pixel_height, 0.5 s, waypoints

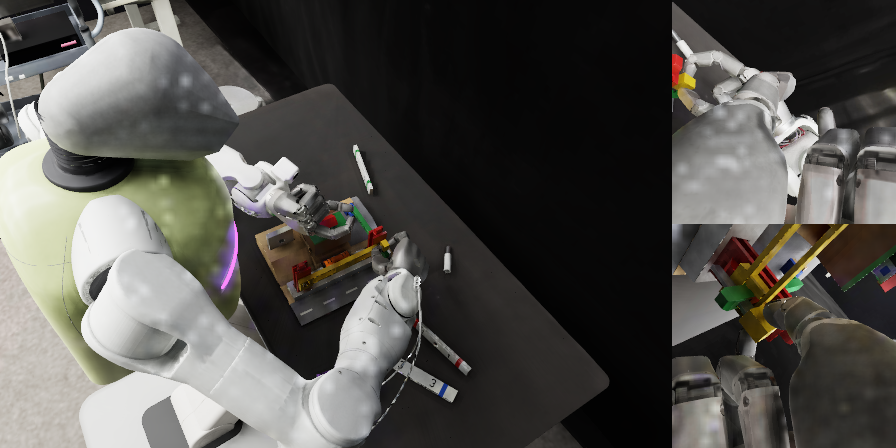R 114 929 641, -32 65 69, -89 4 -45, 16, tips -39 -81 197, -36 -102 195, -20 -74 103, 1 -77 96, 20 -84 87. L 28 775 615, 98 -15 9, 3 -36 -93, 33, tips -47 72 200, -44 113 200, -20 74 102, 0 76 96, 18 82 86. Camera 1023, 0 80 60, 100 0 0

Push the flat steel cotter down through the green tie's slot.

R386245101501500500511t498504502i499496502 L350213247500500500503t500500500i500499500
